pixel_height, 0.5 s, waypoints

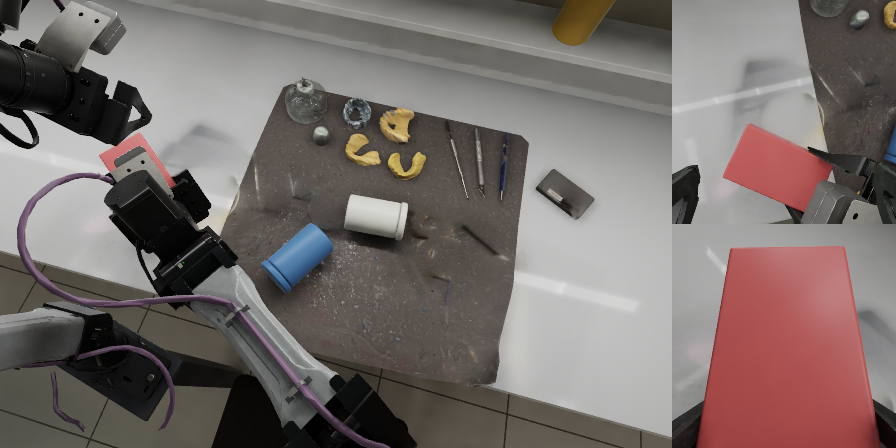R -277 611 283, -50 56 66, 80 0 60, 70. L -278 450 335, 21 88 43, 89 1 -45, 90. Camera 761, 0 93 36, 100 0 0

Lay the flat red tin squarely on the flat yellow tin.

R151205097501489500488 L111102311
